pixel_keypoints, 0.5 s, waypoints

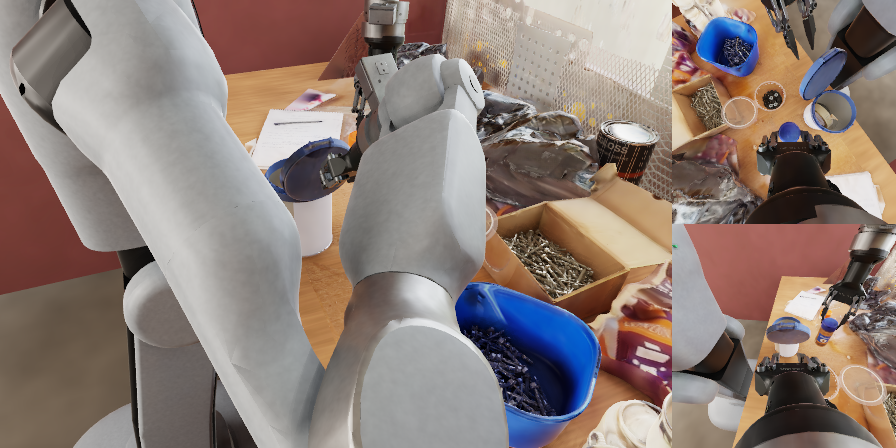R 1 -65 785, -31 19 93, 90 -26 35, 41. L 75 -151 944, -4 92 39, -98 -11 15, 51. Camera 653, 0 -80 -60

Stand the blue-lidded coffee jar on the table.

R529402500484444501517431499 L542345555526435546552436557
